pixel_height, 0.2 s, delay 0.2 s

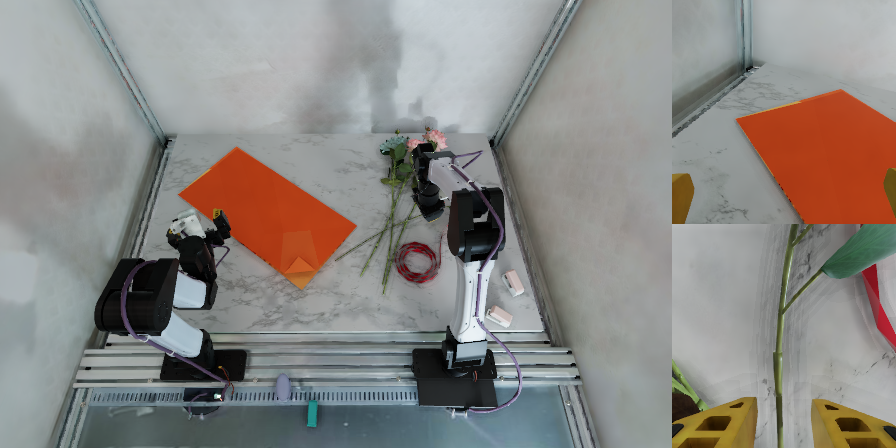R 283 933 595, 20 98 4, 36 -3 -93, 27. L -364 843 512, -31 16 94, 94 -13 33, 93. Camera 967, 1 86 51, 100 -1 0

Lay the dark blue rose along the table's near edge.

R427213027501498501499 L198219124
